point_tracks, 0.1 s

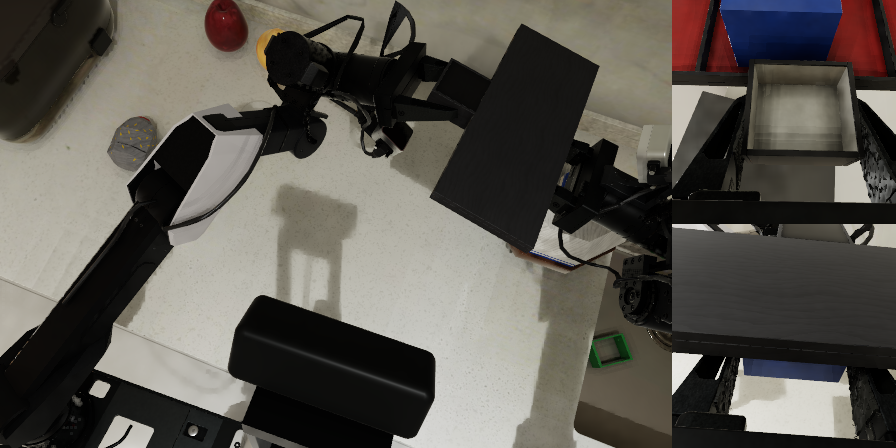R 213 -75 535, -87 -49 9, 47 -75 46, 58. L 135 -143 528, 86 26 -44, 47 -75 47, 58. Camera 781, 1 -28 -96
0: (626.8, 209.0, 0.524)
1: (517.0, 181.3, 0.516)
2: (537.1, 133.3, 0.553)
10: (362.7, 79.7, 0.581)
11: (471.0, 72.6, 0.547)
12: (445.9, 116.6, 0.510)

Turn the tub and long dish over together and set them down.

0: (611.8, 218.3, 0.530)
1: (509.3, 179.2, 0.521)
2: (523.8, 145.6, 0.558)
10: (356.5, 78.7, 0.584)
11: (461.6, 81.3, 0.555)
12: (442.4, 109.9, 0.517)
